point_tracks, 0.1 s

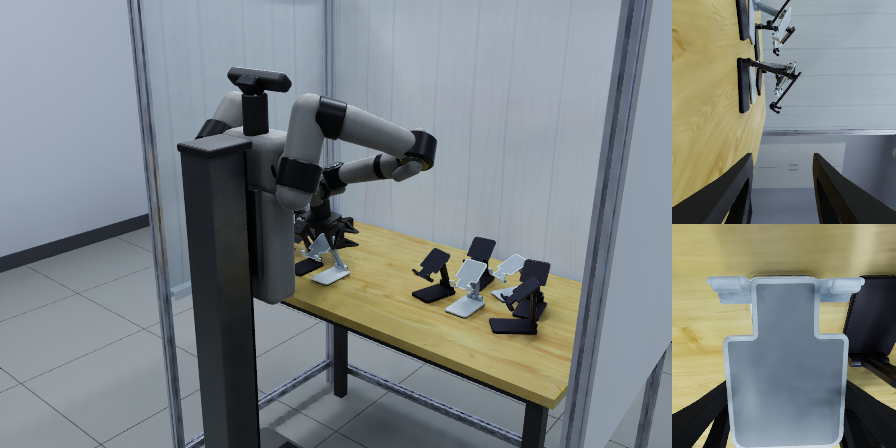R -32 54 1896, 10 87 49, -76 -25 60, 64. L 58 43 2019, 82 19 -54, -1 -94 -34, 38. Camera 821, 0 -94 -34
0: (319.9, 206.0, 1.837)
1: (335.8, 246.8, 1.871)
2: (313.8, 238.9, 1.921)
10: (323.1, 230.6, 2.084)
11: (354.9, 229.3, 2.009)
12: (355.0, 247.1, 2.029)

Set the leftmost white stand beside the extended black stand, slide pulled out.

0: (319.9, 206.0, 1.837)
1: (334.4, 246.3, 1.874)
2: (315.0, 239.4, 1.918)
10: (323.1, 230.7, 2.084)
11: (354.9, 229.4, 2.009)
12: (354.9, 247.1, 2.029)
